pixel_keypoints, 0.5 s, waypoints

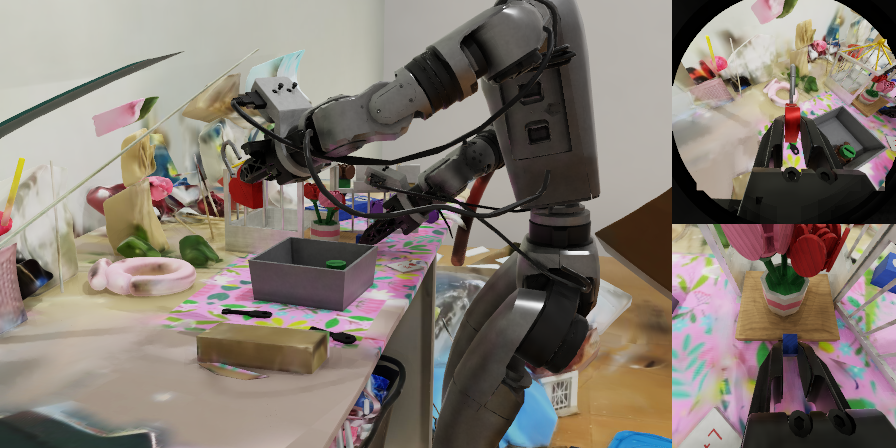R 47 25 1339, -75 56 37, 28 -24 93, 14. L -97 -58 987, -61 25 75, 74 -16 65, 16. Camera 368, 0 -97 -24

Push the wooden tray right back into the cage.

R574455498516524504521518499 L478377500425424495412428505
